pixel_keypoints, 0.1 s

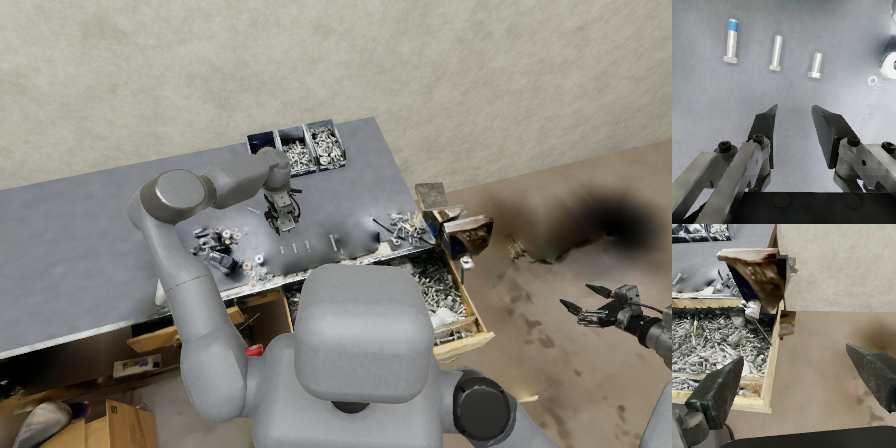R 601 174 1021, -38 -30 87, 89 -38 26, 88. L -168 26 1302, 1 58 81, -91 34 -24, 30. Camera 1181, 2 -52 -85

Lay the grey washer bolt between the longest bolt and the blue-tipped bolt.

L438468505434508503451497506
